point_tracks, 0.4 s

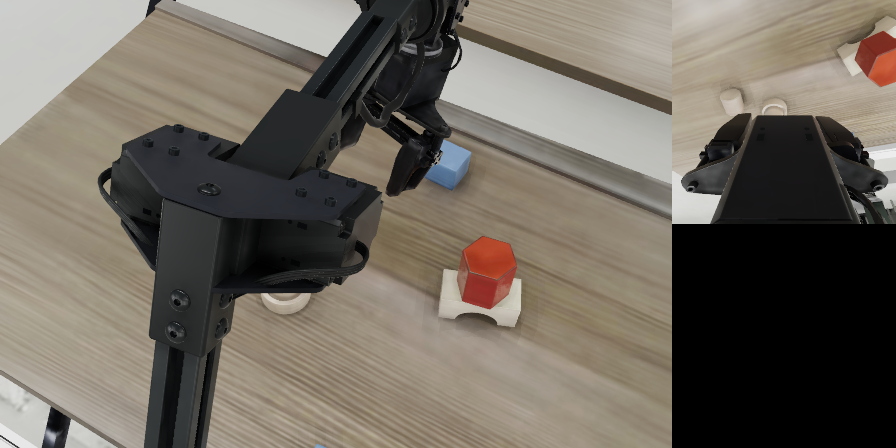R 28 -50 626, -24 75 61, 67 58 -46, 51. Camera 583, 0 -61 -79
0: (423.0, 8.5, 0.553)
1: (341.9, 131.1, 0.642)
2: (408.6, 183.7, 0.610)

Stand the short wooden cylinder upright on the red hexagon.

0: (353.7, 6.0, 0.596)
1: (264.8, 125.9, 0.668)
2: (327.3, 175.7, 0.637)
